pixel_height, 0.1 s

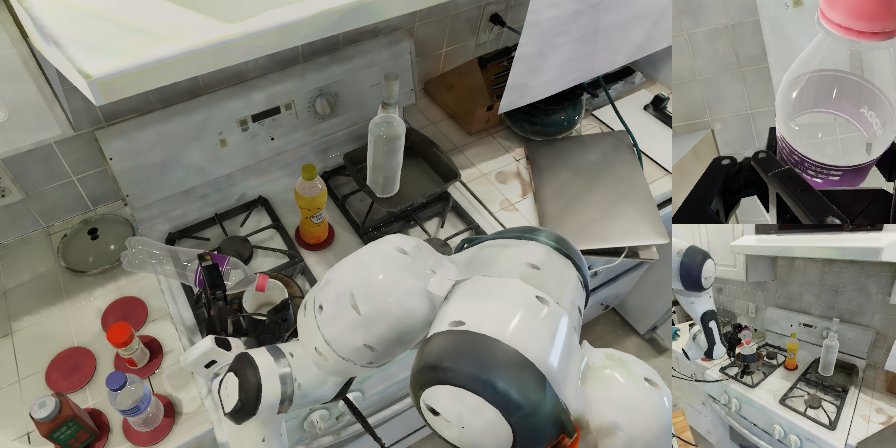R -236 774 500, -39 -2 92, -17 98 -5, 64. Camera 959, 0 79 61, 100 0 0

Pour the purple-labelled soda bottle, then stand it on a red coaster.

R204268187501500500460
